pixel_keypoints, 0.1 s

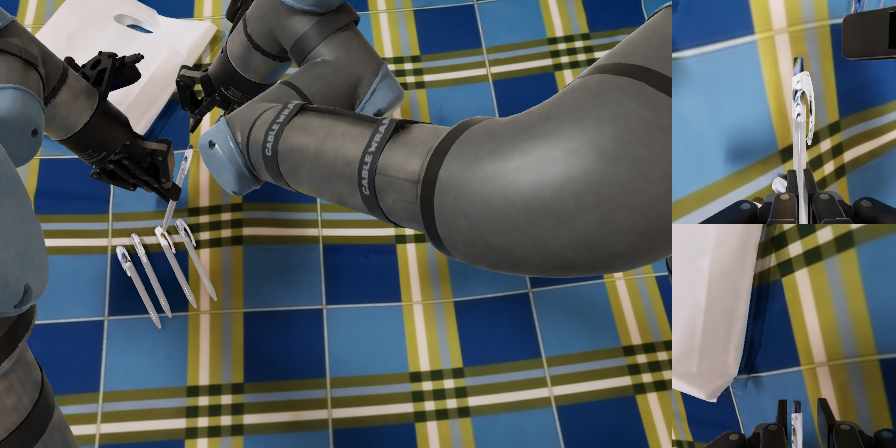R -178 -132 989, -50 39 77, 86 37 37, 24. L -221 -43 966, 49 51 71, 86 -16 -49, 7. Camera 844, 1 -52 -86

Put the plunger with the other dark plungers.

R400285498352347499379365497 L271372500341450502330453498
